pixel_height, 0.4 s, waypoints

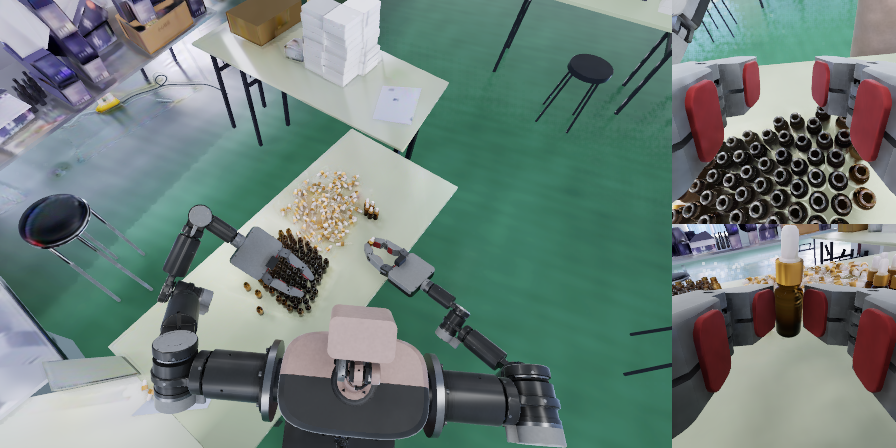R 149 1218 637, -69 18 70, 72 16 67, 23. L -92 1141 434, 76 57 -32, -53 25 -81, 51. Camera 1300, 1 86 51, 100 -1 0

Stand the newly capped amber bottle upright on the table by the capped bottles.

R378225054497519483499 L277295134524533540499
